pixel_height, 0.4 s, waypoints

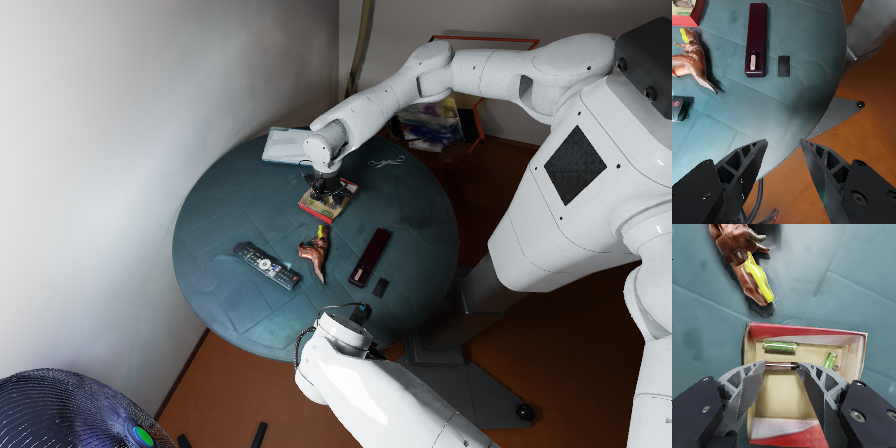R -22 724 581, 0 100 0, -87 0 50, 44. L 40 669 158, 18 93 33, 87 0 -49, 41. Camera 753, 0 82 57, 100 0 0

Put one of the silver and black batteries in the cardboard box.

R330205020499500500513 L354336085500500500499
